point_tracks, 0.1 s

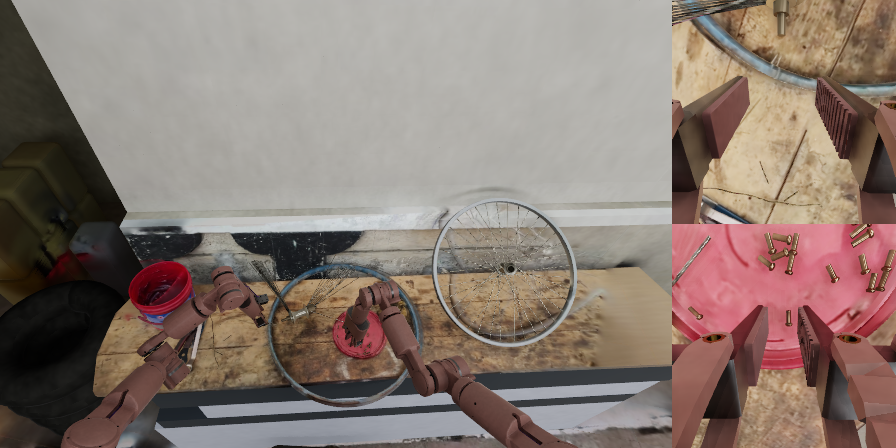R 51 410 1229, -10 62 78, 52 70 -49, 20. L -248 312 1177, 14 55 83, 42 72 -55, 45. Camera 1190, 3 -70 -71
0: (355.1, 326.8, 1.136)
1: (347.2, 335.3, 1.239)
2: (353.4, 345.1, 1.220)
10: (250.2, 303.7, 1.078)
11: (265.5, 324.8, 1.159)
12: (259.6, 308.1, 1.195)

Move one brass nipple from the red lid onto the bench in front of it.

0: (355.3, 327.1, 1.136)
1: (347.8, 336.5, 1.237)
2: (353.2, 345.0, 1.220)
10: (250.2, 303.6, 1.078)
11: (265.5, 324.9, 1.159)
12: (259.6, 308.0, 1.195)
